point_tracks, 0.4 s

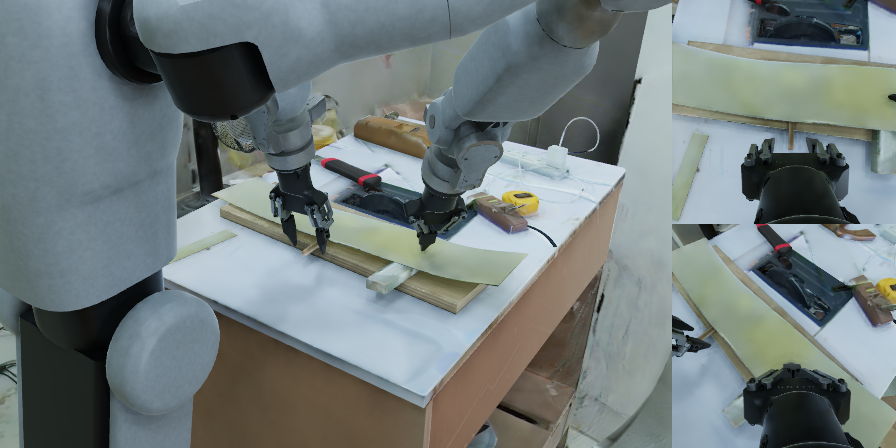R 138 36 1121, -8 56 82, 99 -8 15, 0. L -44 34 1150, 13 74 66, 86 24 -44, 53. Camera 597, 1 -88 -47
0: (437.6, 202.3, 1.022)
1: (416.5, 246.8, 1.120)
2: (428.7, 245.7, 1.123)
10: (296.6, 187.8, 1.071)
11: (328.3, 250.3, 1.133)
12: (290.4, 239.0, 1.166)

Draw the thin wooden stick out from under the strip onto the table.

0: (438.4, 205.1, 1.021)
1: (417.4, 249.6, 1.118)
2: (429.5, 248.5, 1.121)
10: (295.3, 191.6, 1.073)
11: (313.1, 249.6, 1.147)
12: (302.8, 246.4, 1.156)
